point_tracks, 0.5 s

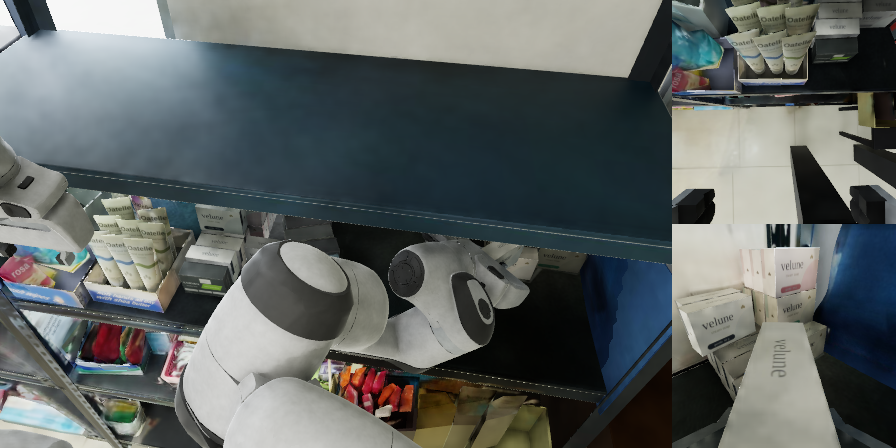R 296 68 940, 68 -2 73, 60 58 -55, 28. L -423 40 697, 1 69 73, 98 12 -13, 77. Camera 837, 0 -70 -71
0: (460.2, 265.0, 0.853)
1: (482.2, 252.1, 0.954)
2: (501.8, 268.0, 0.927)
10: (-8.5, 190.0, 0.610)
11: (67.1, 257.2, 0.691)
12: (4.4, 248.3, 0.703)

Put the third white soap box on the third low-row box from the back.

0: (460.4, 260.1, 0.856)
1: (483.9, 249.4, 0.955)
2: (500.6, 262.5, 0.932)
